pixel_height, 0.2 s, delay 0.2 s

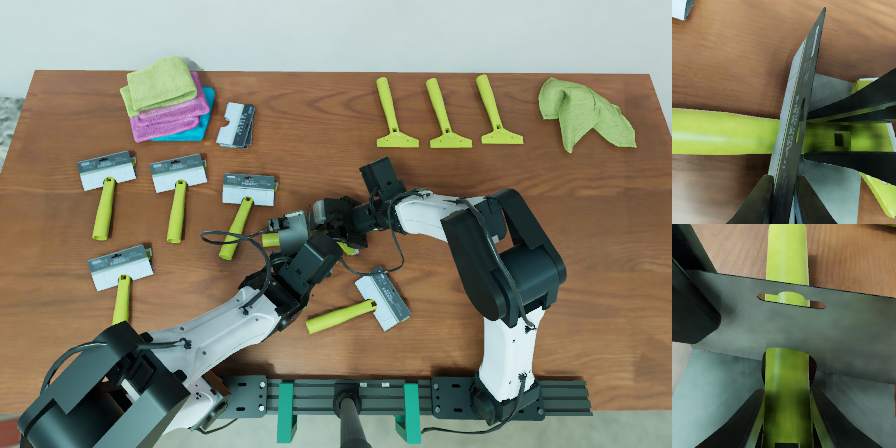R -20 775 256, -80 59 -10, -12 1 99, 23. L -50 736 217, 7 76 65, 97 -20 13, 10. Camera 794, 1 94 34, 100 -1 0

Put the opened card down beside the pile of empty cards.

R322234018500500500477 L309246059499501499490
